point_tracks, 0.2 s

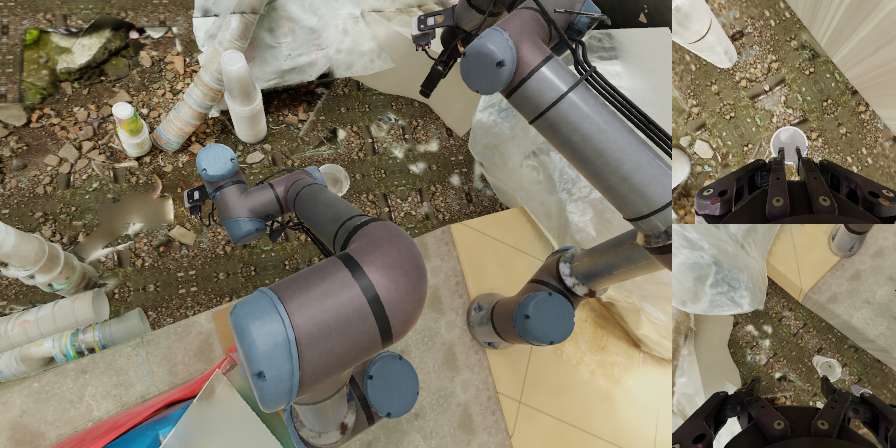R 213 -313 804, -16 28 95, -55 77 -32, 87. L -278 -35 995, -16 27 95, -32 90 -31, 17. Camera 1125, 16 -28 -95
0: (459.2, 40.8, 0.690)
1: (443.9, 66.3, 0.821)
2: (421.2, 97.9, 0.786)
10: (228.7, 195.9, 0.881)
11: (230.9, 217.3, 0.989)
12: (236.5, 205.1, 1.001)

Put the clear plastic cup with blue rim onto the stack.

0: (459.5, 40.6, 0.690)
1: (444.1, 66.1, 0.821)
2: (421.5, 97.8, 0.786)
10: (229.9, 199.4, 0.899)
11: (232.0, 220.1, 1.007)
12: (237.5, 207.9, 1.019)
